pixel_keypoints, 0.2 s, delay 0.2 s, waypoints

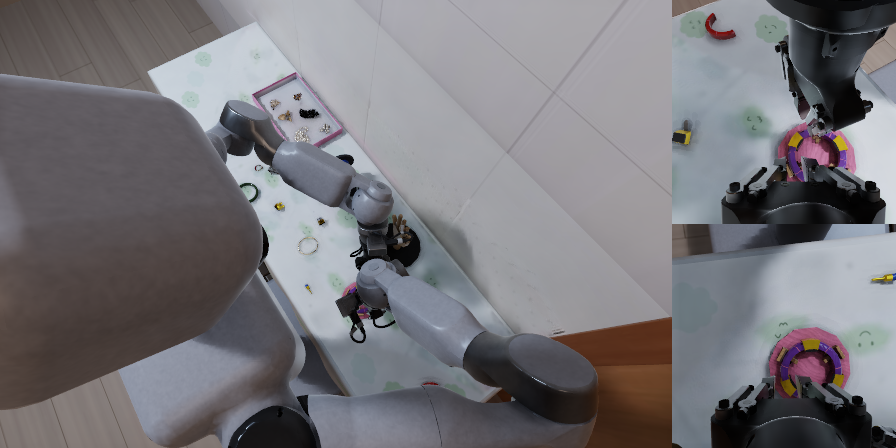R 88 234 1030, 0 38 93, -47 -82 33, 22. L 103 182 1036, 6 79 61, -100 9 -2, 16. Camera 1105, 0 -38 -93

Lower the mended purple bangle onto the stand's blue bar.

R535613500534633501528617499 L522525529516573527532570527
